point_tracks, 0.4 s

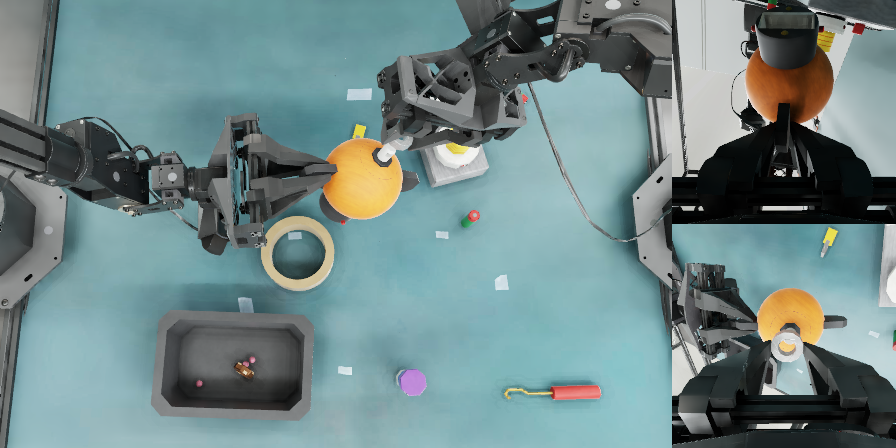R 72 -95 617, -52 25 82, 85 7 52, 29. L -23 -57 662, 100 -8 5, -9 -91 41, 10. Camera 781, 2 -20 -98
0: (488.0, 82.0, 0.519)
1: (385.6, 129.9, 0.604)
2: (422.8, 136.9, 0.630)
10: (208.3, 181.3, 0.656)
11: (314.5, 162.0, 0.668)
12: (316.5, 185.1, 0.656)

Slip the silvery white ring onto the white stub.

0: (483.4, 87.9, 0.524)
1: (395.6, 136.5, 0.619)
2: (410.7, 139.1, 0.629)
10: (208.1, 181.2, 0.656)
11: (314.6, 165.8, 0.666)
12: (316.0, 181.3, 0.658)
